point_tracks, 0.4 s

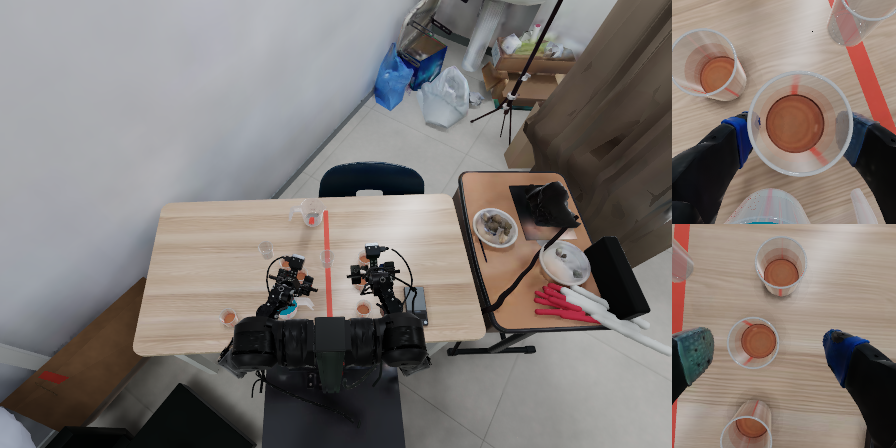R 111 148 1231, -8 -9 99, 99 -10 7, 70. L -123 178 1266, 19 -15 97, 95 27 -14, 49. Camera 1276, 2 -50 -87
0: (375.7, 276.4, 1.111)
1: (355.8, 269.5, 1.227)
2: (382.2, 266.7, 1.234)
10: (289.6, 286.7, 1.149)
11: (309.9, 278.7, 1.261)
12: (291.0, 272.9, 1.271)

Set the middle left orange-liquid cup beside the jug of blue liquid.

0: (375.7, 276.5, 1.112)
1: (355.8, 269.5, 1.227)
2: (382.2, 266.7, 1.234)
10: (302.9, 286.9, 1.164)
11: (321.9, 279.6, 1.276)
12: (304.1, 273.4, 1.286)
